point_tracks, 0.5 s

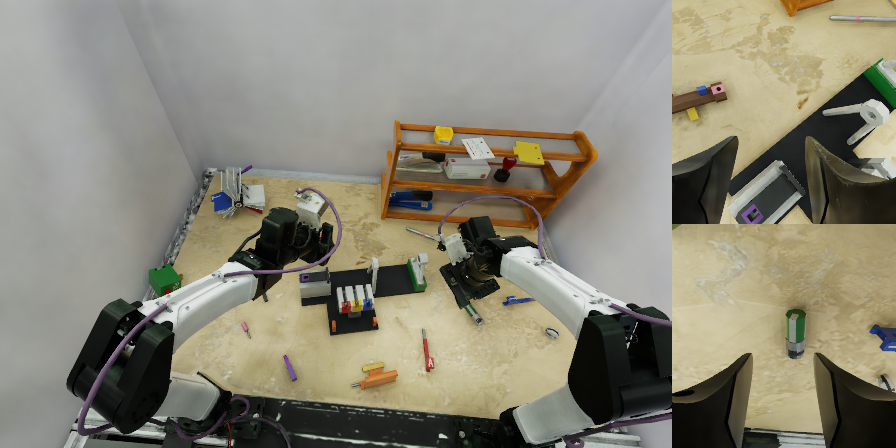R 329 183 807, 4 41 91, 91 -39 14, 49. L -33 44 802, 53 -29 80, 83 34 -43, 55. Camera 819, 2 -62 -79
0: (486.5, 286.1, 0.698)
1: (456.2, 303.6, 0.803)
2: (479.9, 291.8, 0.812)
10: (291.7, 260.2, 0.707)
11: (335.4, 247.5, 0.786)
12: (310.8, 236.4, 0.818)

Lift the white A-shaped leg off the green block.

0: (485.7, 281.9, 0.713)
1: (462.4, 307.3, 0.807)
2: (483.8, 294.9, 0.818)
10: (316.8, 251.8, 0.710)
11: (363.2, 253.1, 0.775)
12: (343.6, 234.7, 0.814)
